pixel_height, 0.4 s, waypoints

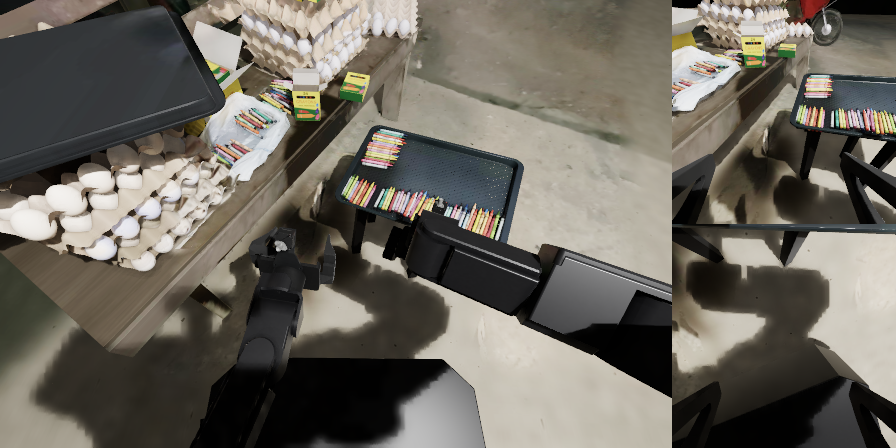R 181 586 246, 12 99 9, 91 -7 -40, 99. L -60 499 262, 15 27 95, 99 0 -15, 99. Base. Camera 596, 1 86 50, 100 -1 0

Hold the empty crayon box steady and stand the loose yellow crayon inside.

R419264010500500500500 L301237097500500500500 B519503497
